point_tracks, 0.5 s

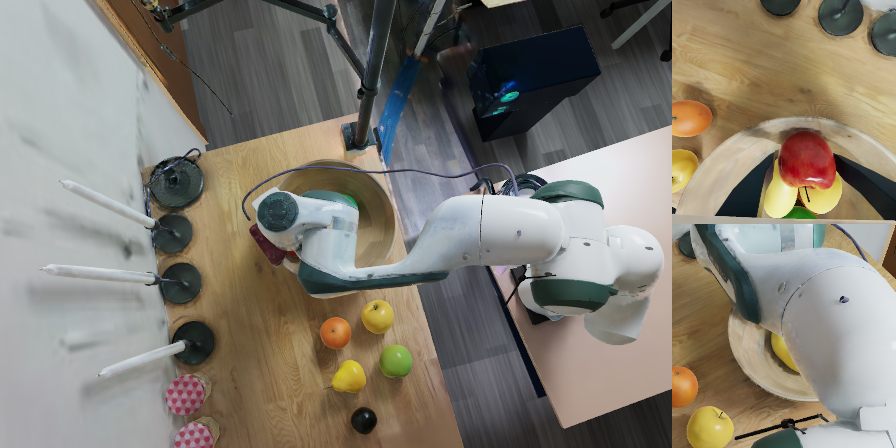R -92 42 1013, 1 19 98, -59 -79 16, 83. Camera 1107, 0 -18 -98
0: (292.2, 232.9, 0.895)
1: (310.4, 258.2, 1.005)
2: (285.8, 224.3, 1.021)

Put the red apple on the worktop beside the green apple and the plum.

0: (292.1, 233.0, 0.903)
1: (309.5, 257.8, 1.013)
2: (285.0, 223.5, 1.028)
